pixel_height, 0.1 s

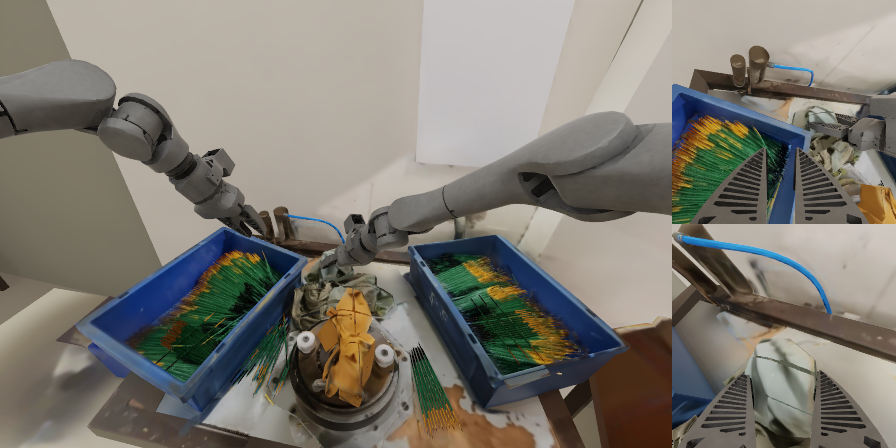R 10 576 672, -33 78 53, 93 18 32, 85. L -200 383 575, 31 85 41, 95 -25 -20, 35. Base. Camera 636, 1 53 85, 100 -2 0

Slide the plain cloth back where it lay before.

R337266060500504501499 L255231252500500500501 B500500500
